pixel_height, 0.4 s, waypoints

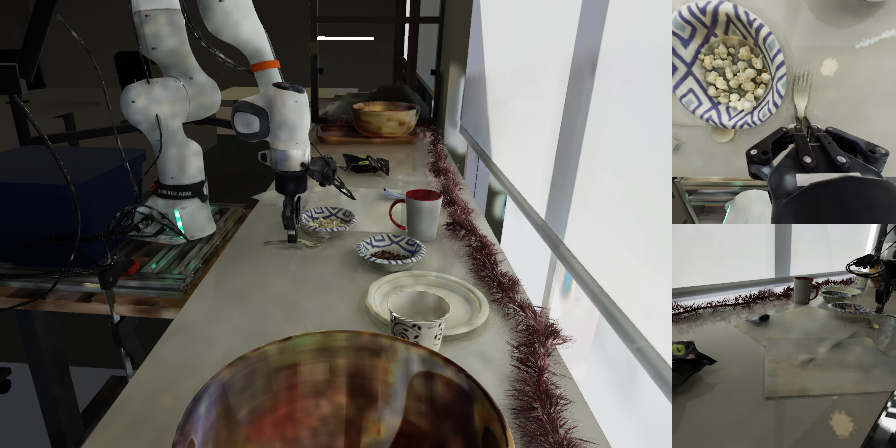R -101 453 1056, -1 100 1, -7 1 -100, 9. Camera 477, 0 37 93, 100 0 0

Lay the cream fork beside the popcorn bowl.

R297238022499500499491
